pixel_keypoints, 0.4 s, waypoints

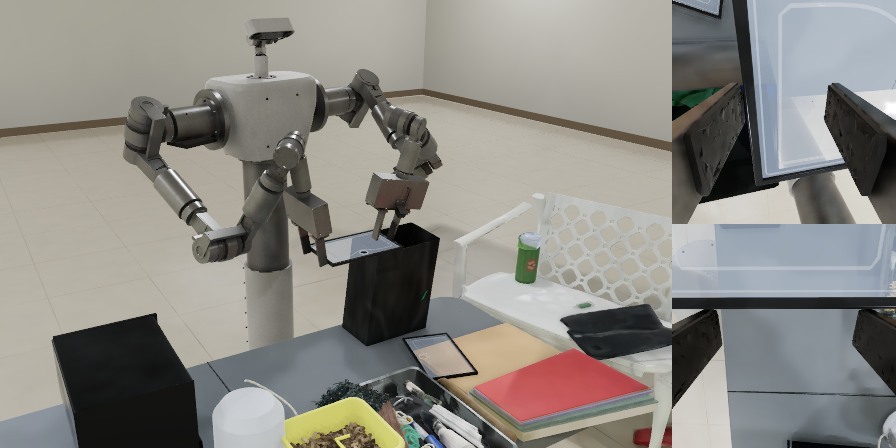R -56 81 1753, 14 88 46, 51 33 -79, 78. L 131 30 1854, -26 90 35, -83 -2 -56, 45. Camera 1020, 0 -94 -34

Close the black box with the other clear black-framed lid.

R488469543488516542505533547 L575443538553497543567498540
